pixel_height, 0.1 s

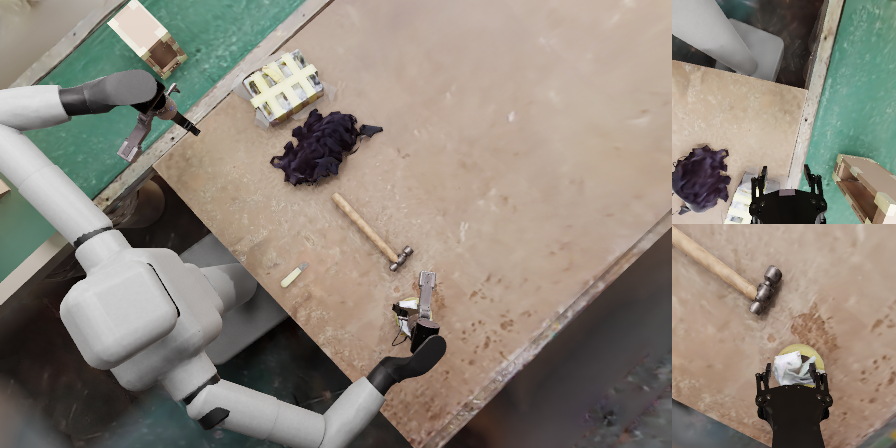R 230 1383 -178, 3 99 16, 98 0 -20, 71. L -415 1253 346, 0 100 0, -83 0 56, 69. Camera 1449, 0 100 6, 100 0 0

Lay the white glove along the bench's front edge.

R409308052500500500500 L184124196500500500501
